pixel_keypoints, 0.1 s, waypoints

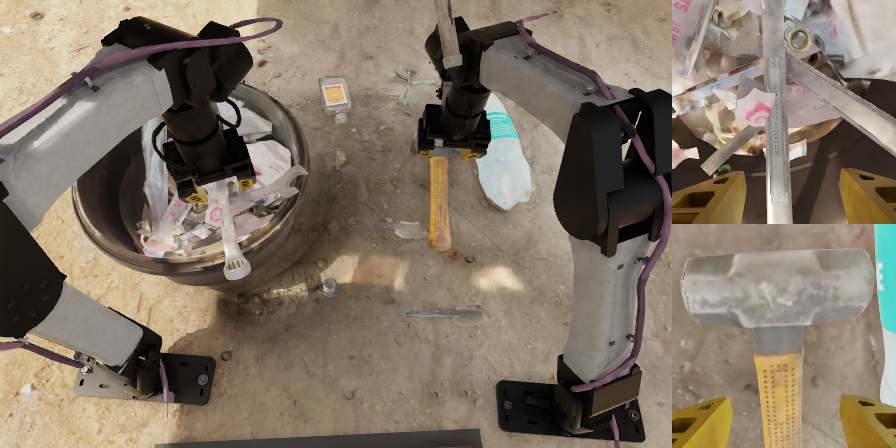R 193 -126 823, 1 40 92, 100 8 -4, 56. L -164 -50 675, 3 48 87, 95 -30 13, 48. Camera 734, -1 -48 -88

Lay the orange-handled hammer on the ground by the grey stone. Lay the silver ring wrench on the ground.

R625330499589393499629397498 L363371502407445500363463499
